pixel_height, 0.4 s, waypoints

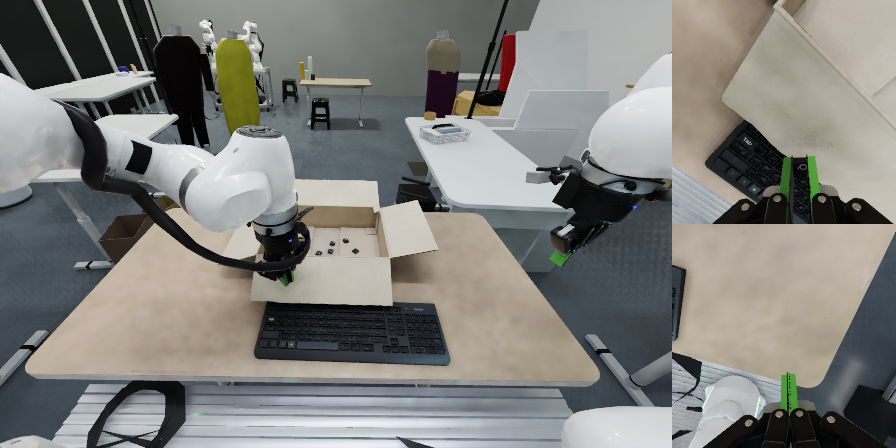R 452 361 366, 0 100 0, 94 0 34, 0. L -108 471 402, 0 100 4, 70 -3 71, 14. Camera 574, 1 61 79, 100 -2 0

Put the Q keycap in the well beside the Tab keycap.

R559258214500500500501 L283289089501465498486
